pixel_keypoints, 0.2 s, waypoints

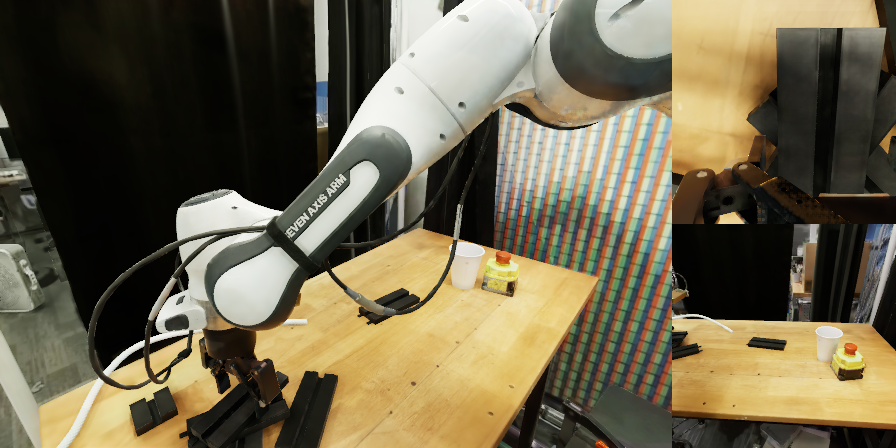R -150 290 535, 6 94 32, 84 13 -53, 84. Camera 494, -4 -94 -35

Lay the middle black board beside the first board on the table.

R397678498386746504432790502
